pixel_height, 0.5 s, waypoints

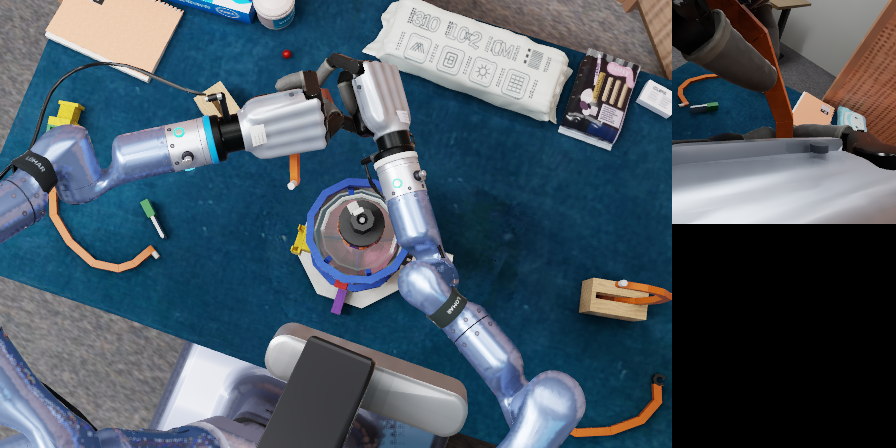R -27 1042 360, -93 34 15, 3 -34 94, 12, tips -22 89 130, -27 120 130, -29 84 76, -47 87 73, -63 88 64. L -37 990 329, 22 86 45, 97 -20 -11, 23, tips 32 86 132, 37 129 131, 36 85 76, 53 87 71, 71 91 66. Camera 1363, 0 99 17, 100 0 0

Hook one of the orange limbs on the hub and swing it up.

R317093321500500500488t500500500i500500500 L308103372500500500477t499506498i499492497
